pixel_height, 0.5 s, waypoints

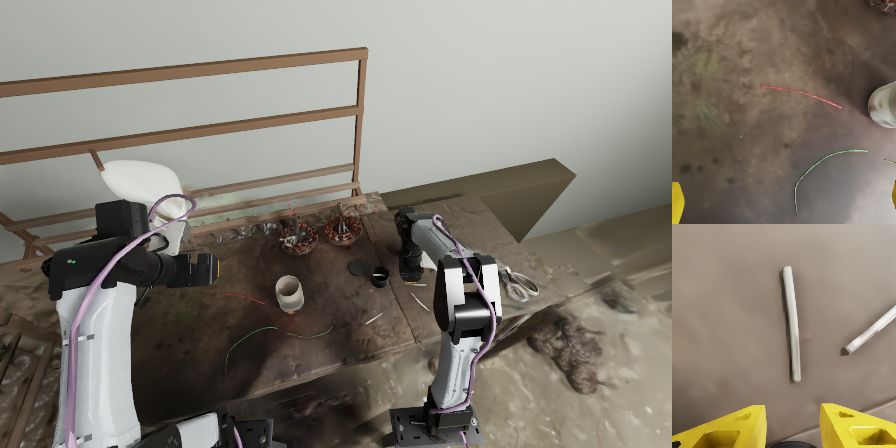R 232 755 441, 17 99 0, -15 2 -99, 23. L -324 509 305, -4 87 49, 100 1 7, 94. Camera 817, 0 76 65, 100 0 0

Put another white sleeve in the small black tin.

R413277050496500493499 L186271308
